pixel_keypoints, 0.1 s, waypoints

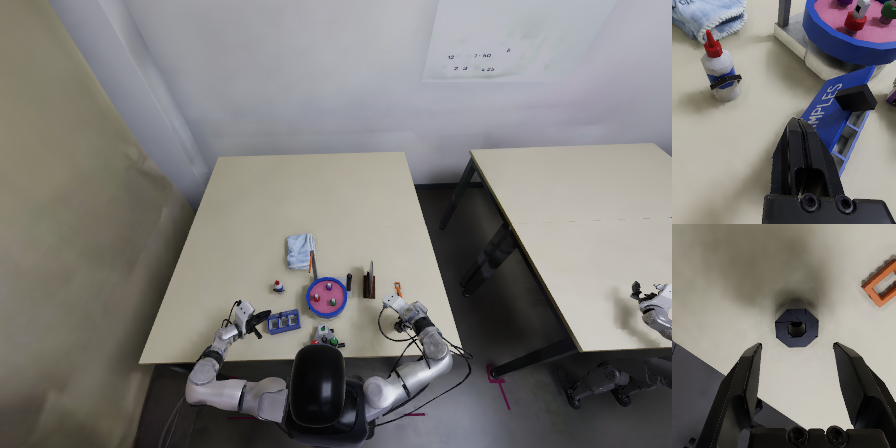R 248 380 1001, -8 56 82, 70 -56 45, 50. L -247 327 984, 66 -23 72, 69 55 -47, 0. Camera 1072, -2 -62 -79

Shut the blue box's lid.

R576638500560662500571642500 L407673502438651503435646503
